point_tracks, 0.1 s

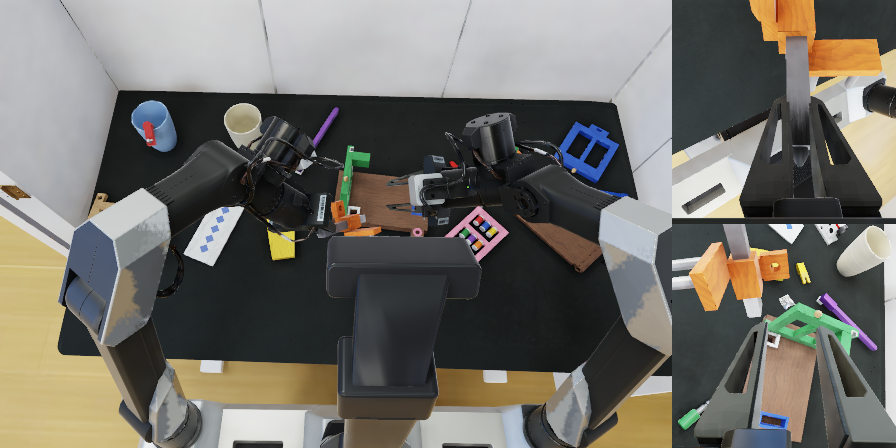R 96 -47 794, -81 5 58, -8 -100 -2, 33. L -15 7 788, 55 32 77, 83 -9 -55, 14. Camera 968, -1 -39 -92
0: (467.0, 188.0, 0.724)
1: (396.6, 211.4, 0.794)
2: (394.1, 178.5, 0.793)
10: (278.8, 202.2, 0.695)
11: (335.2, 227.7, 0.778)
12: (317.9, 229.4, 0.797)

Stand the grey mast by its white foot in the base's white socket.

0: (467.0, 188.0, 0.724)
1: (396.6, 211.5, 0.794)
2: (394.1, 178.5, 0.793)
10: (294.4, 214.3, 0.719)
11: (346.4, 247.2, 0.795)
12: (336.4, 250.6, 0.805)
